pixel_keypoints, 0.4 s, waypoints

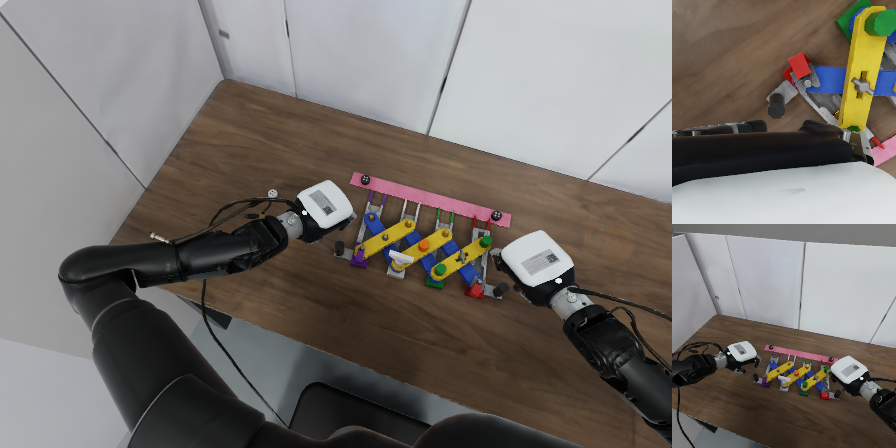R 331 102 750, 1 43 90, -53 -77 36, 33, tips -47 132 169, -43 181 167, -39 122 101, -55 121 97, -76 122 92. L -12 17 813, 1 41 91, 88 -43 19, 38, tips 30 128 177, 28 183 175, 27 120 107, 46 120 106, 67 124 106. Camera 807, 0 -44 -90

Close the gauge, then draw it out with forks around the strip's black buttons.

R698560539682612530660573534t500500500i500500500 L504493506514523503493540503t500500500i500500500
